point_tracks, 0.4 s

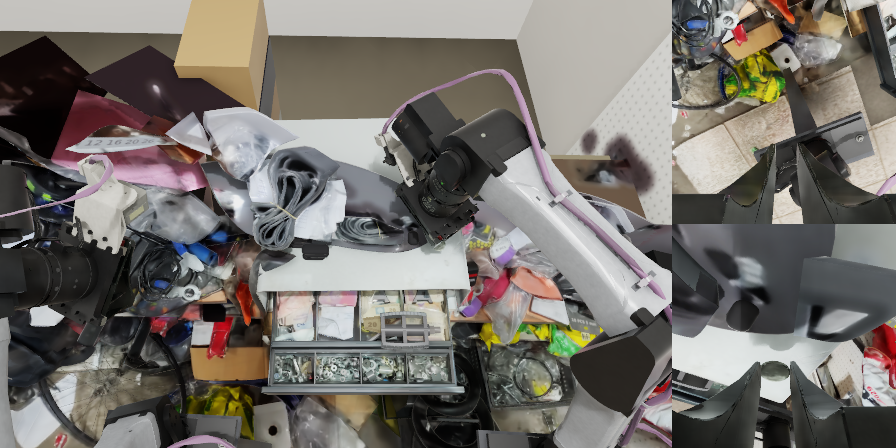R 157 19 682, -5 28 96, 85 -49 19, 20. L -272 90 551, 22 4 98, 91 36 -22, 14. Camera 1953, 1 -47 -88
0: (460.4, 213.0, 0.567)
1: (425.6, 242.4, 0.678)
2: (446.0, 229.8, 0.686)
10: (39.4, 308.4, 0.434)
11: (133.5, 299.7, 0.548)
12: (112.3, 289.2, 0.555)

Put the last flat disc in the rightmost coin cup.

0: (459.2, 213.6, 0.566)
1: (426.3, 241.6, 0.678)
2: (443.1, 231.2, 0.684)
10: (39.5, 308.3, 0.434)
11: (133.5, 299.5, 0.548)
12: (112.5, 289.1, 0.555)
